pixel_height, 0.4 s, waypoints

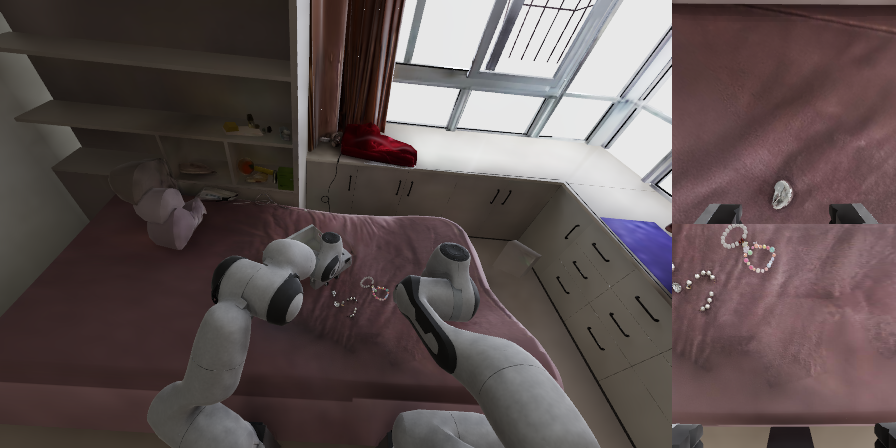R 291 792 436, -2 100 4, 100 2 -5, 78. L 8 1041 694, 2 100 2, 77 -3 64, 42. Camera 1148, 2 71 71, 100 -3 0

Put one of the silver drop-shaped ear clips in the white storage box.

L335287084502498500503
